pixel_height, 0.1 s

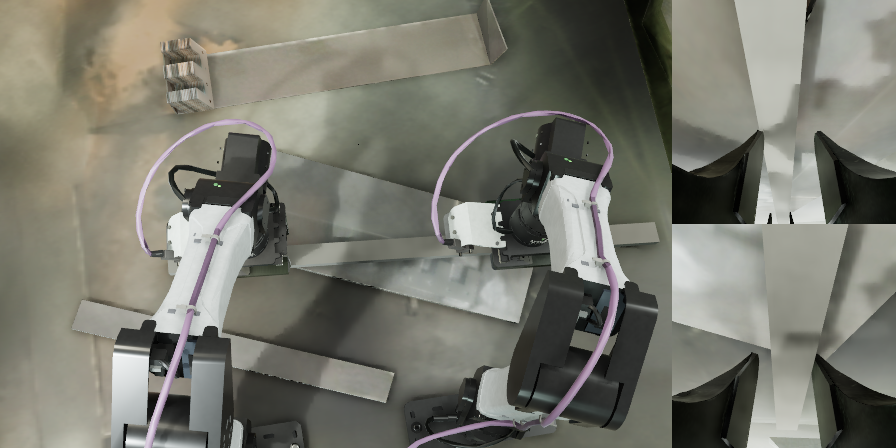R 289 1004 252, -1 100 -4, -8 4 100, 42. L -79 990 241, 1 100 5, -7 -5 100, 42. Camera 1027, 0 96 27, 100 0 0

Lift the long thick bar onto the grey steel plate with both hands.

R540239023504501500458 L280259022493500500458
